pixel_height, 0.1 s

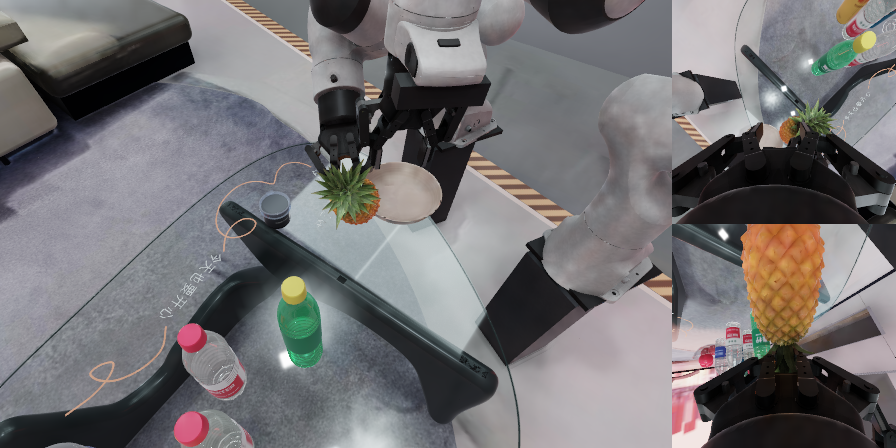R 20 445 417, 9 54 -83, 98 -19 -2, 22. L 90 352 393, -3 100 -2, -99 -4 -13, 58. Camera 666, 0 79 61, 100 0 0

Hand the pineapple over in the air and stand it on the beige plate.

R359175235472493508478 L386139319502498496499
